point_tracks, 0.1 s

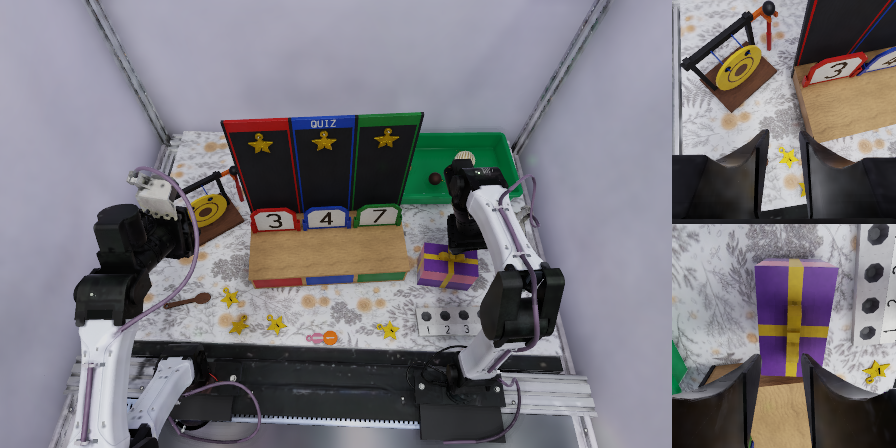R 294 48 948, 36 48 80, -10 87 -48, 37. L -299 10 801, 17 -49 85, 98 12 -13, 28. Camera 999, 1 -51 -86
0: (452.2, 219.5, 0.852)
1: (457.7, 233.6, 0.961)
2: (458.7, 254.9, 0.934)
10: (155.5, 262.9, 0.698)
11: (199.8, 230.2, 0.798)
12: (177.5, 227.3, 0.804)

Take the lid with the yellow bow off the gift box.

0: (453.9, 221.9, 0.852)
1: (460.0, 237.3, 0.960)
2: (460.9, 258.7, 0.931)
10: (143.4, 263.5, 0.687)
11: (178.5, 232.5, 0.797)
12: (154.3, 233.9, 0.795)
